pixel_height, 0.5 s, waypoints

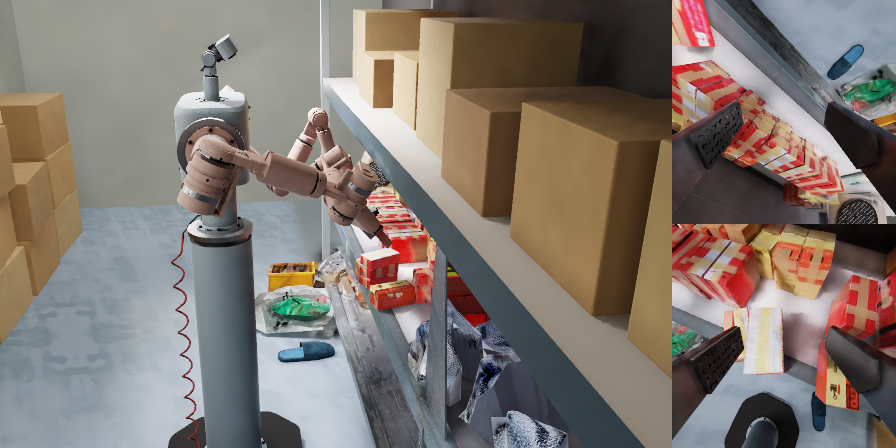R 134 728 1863, 57 75 34, 52 -1 -85, 82. L 38 732 2200, 29 96 1, -73 21 65, 82. Camera 893, 0 34 94, 100 0 0

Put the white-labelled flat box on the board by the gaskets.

R382239144506495491499 L346206161500500500500
